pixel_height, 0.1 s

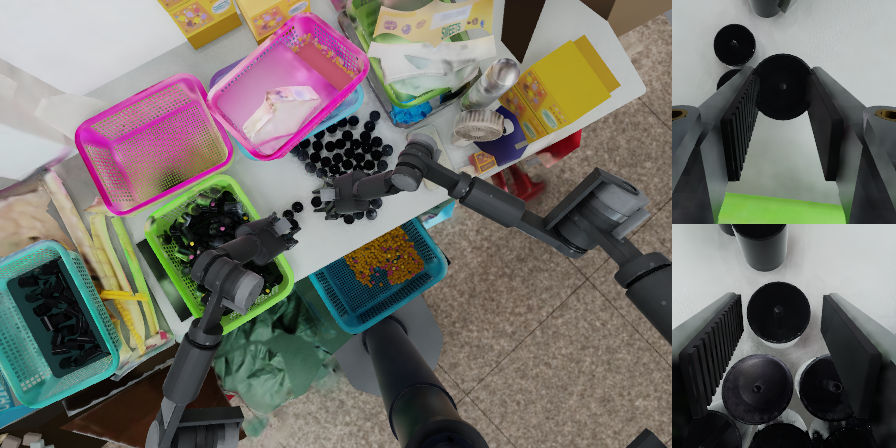R -51 939 96, -53 84 -4, -7 0 100, 42. L -114 887 29, 29 93 23, 62 0 -79, 25. Camera 975, 0 100 4, 100 0 0

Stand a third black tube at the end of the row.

R319201034500499500499 L292226088500500500497
